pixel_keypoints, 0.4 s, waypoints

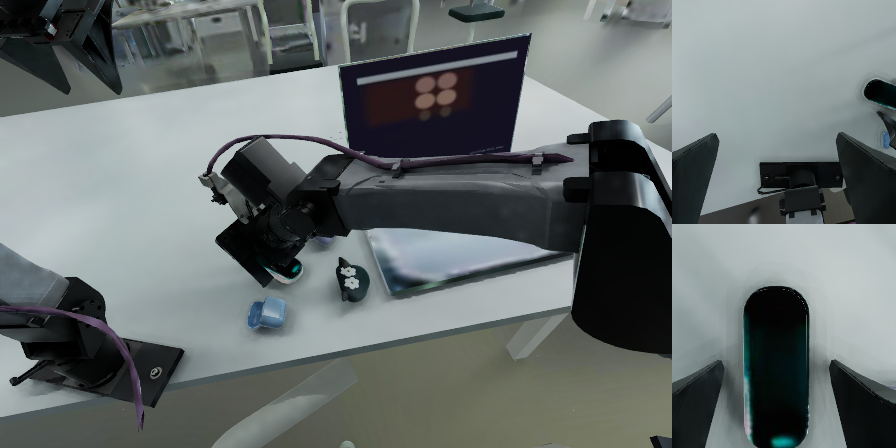R -114 60 522, -51 27 82, 54 -64 55, 79. L -346 -200 412, 16 31 94, 98 9 -20, 87. Camera 420, -9 -70 -71

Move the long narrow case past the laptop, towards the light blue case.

R470486366418551391457493396 L146154500
